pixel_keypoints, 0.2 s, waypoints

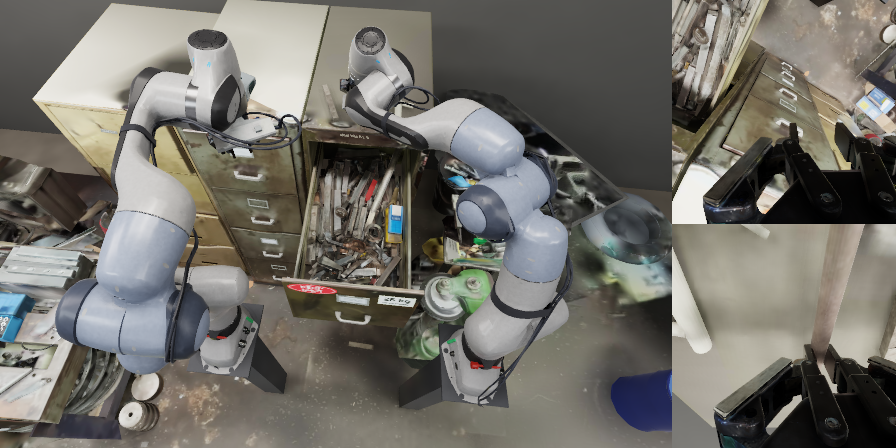R 76 -417 1145, 0 -1 100, -100 0 0, 16. L -251 -195 953, -7 40 92, -90 37 -22, 42. Camera 2278, 0 -52 -86

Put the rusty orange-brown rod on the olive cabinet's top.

R528274519527295517521295517 L397347500396396501416386499
